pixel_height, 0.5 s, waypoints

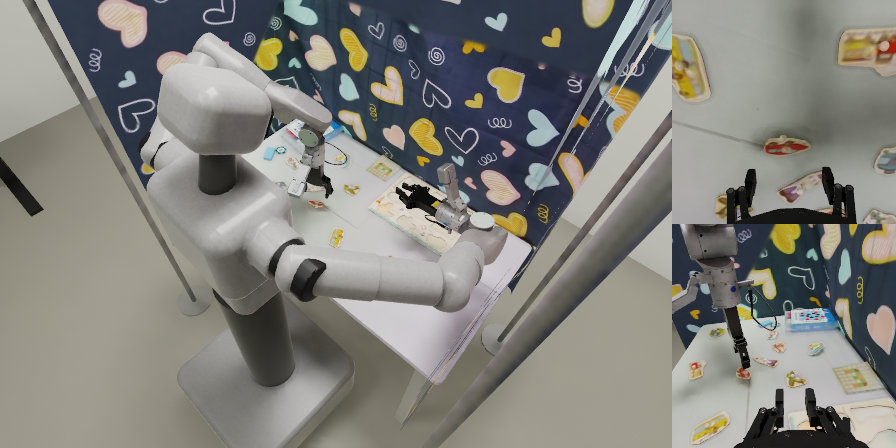R 197 938 834, -68 17 72, 73 7 68, 22. L -60 1050 928, -1 100 0, -93 -1 36, 69. Camera 1118, 0 80 60, 100 0 0

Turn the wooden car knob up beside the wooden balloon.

R403189180500500500501 L316202013500499499501
